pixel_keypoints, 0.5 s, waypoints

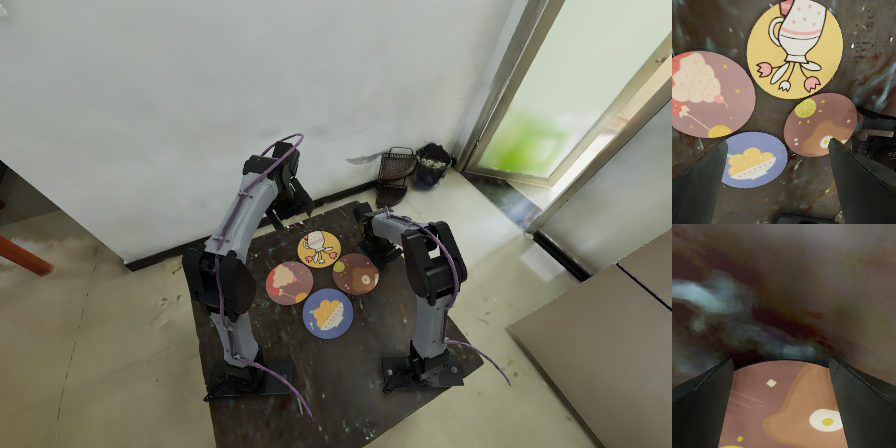R 137 127 929, 32 42 85, 52 67 -53, 72. L -120 -11 780, 0 29 96, 83 -53 16, 76. Camera 827, 1 -62 -79

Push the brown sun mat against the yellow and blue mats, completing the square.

R532504459533504464547531482 L453473500473483499447506501
